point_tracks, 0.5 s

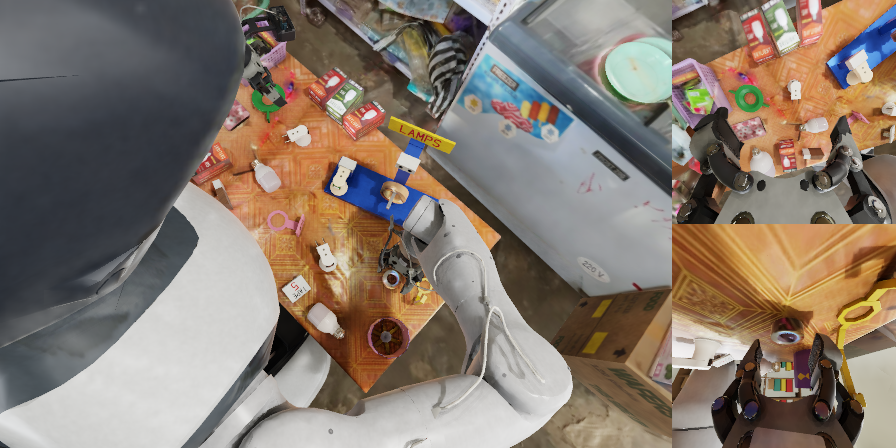R 140 133 895, -20 53 82, 83 54 -15, 68. L -141 -321 815, 42 6 91, 43 87 -25, 121. Camera 925, 1 -28 -96
0: (410.6, 255.3, 0.796)
1: (377.7, 267.6, 0.902)
2: (408.0, 287.6, 0.889)
10: (238.2, 55.9, 0.706)
11: (285.7, 106.1, 0.797)
12: (261.8, 58.0, 0.832)

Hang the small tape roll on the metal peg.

0: (408.5, 258.5, 0.809)
1: (376.2, 270.4, 0.914)
2: (406.3, 290.3, 0.901)
10: (238.2, 55.8, 0.706)
11: (285.7, 106.0, 0.797)
12: (261.8, 57.9, 0.832)
